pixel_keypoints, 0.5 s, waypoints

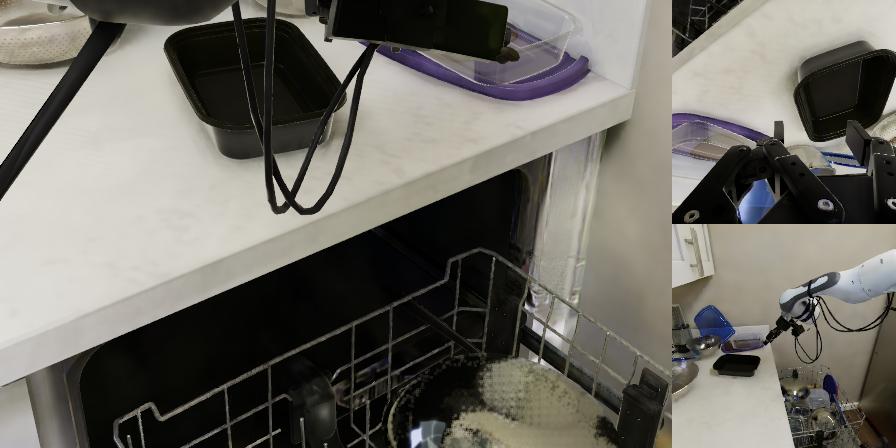R 25 -169 979, -20 32 93, -98 -12 -17, 56. Camera 568, 0 -82 -57

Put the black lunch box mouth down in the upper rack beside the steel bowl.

R553204615542275608467268594
